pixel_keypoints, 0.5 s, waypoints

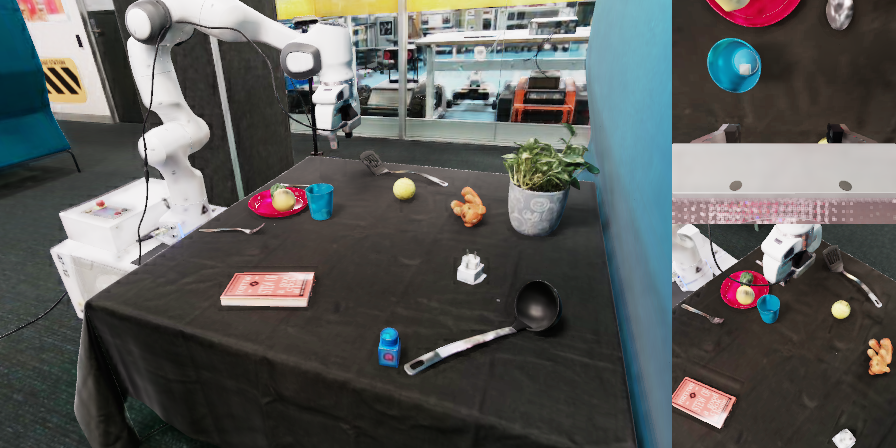R 16 -230 1138, 9 88 46, 41 -45 79, 80. Camera 527, -7 -89 -46

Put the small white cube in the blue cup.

R511307502504385499521368504
